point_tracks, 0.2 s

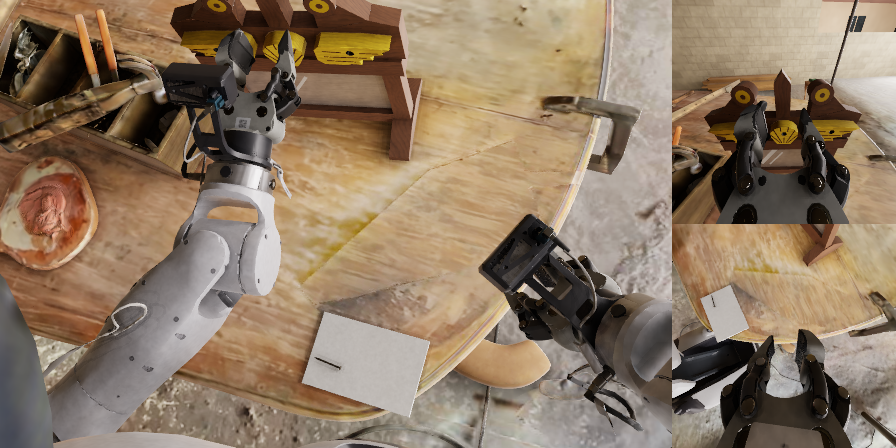R 199 59 698, -39 -25 89, 68 -73 9, 30. L -80 -206 726, 14 -98 13, 96 10 -27, 41. Camera 851, -23 -33 -92
0: (602.3, 319.7, 0.592)
1: (503.6, 294.9, 0.696)
2: (533.7, 260.8, 0.700)
10: (248.1, 143.9, 0.710)
11: (290.5, 42.4, 0.717)
12: (240.8, 41.0, 0.734)

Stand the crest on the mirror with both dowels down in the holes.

0: (602.0, 319.8, 0.592)
1: (503.4, 295.0, 0.696)
2: (533.6, 260.8, 0.700)
10: (246.0, 150.8, 0.708)
11: (289.0, 49.1, 0.716)
12: (238.0, 47.5, 0.733)
